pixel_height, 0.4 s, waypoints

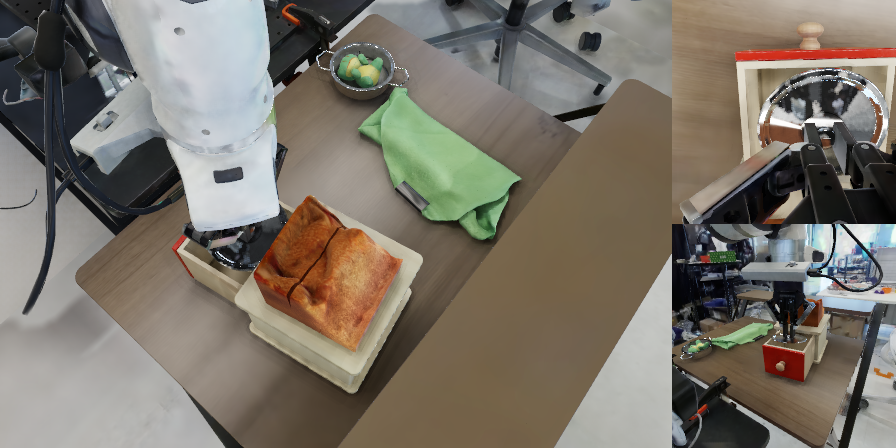R -97 514 258, -4 100 2, 52 0 85, 17. Camera 629, 0 89 45, 100 0 0

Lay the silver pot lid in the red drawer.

R253245075496500493483
